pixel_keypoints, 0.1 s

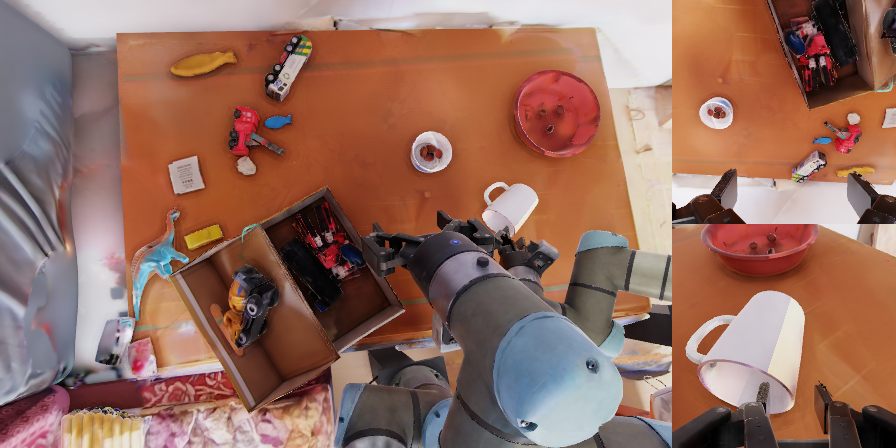R 418 32 951, 28 -49 83, 84 54 4, 40. L 97 -1 548, -17 -36 92, -98 16 -12, 88. Camera 964, 9 -12 -99

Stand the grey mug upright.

R680558512664504510686527511
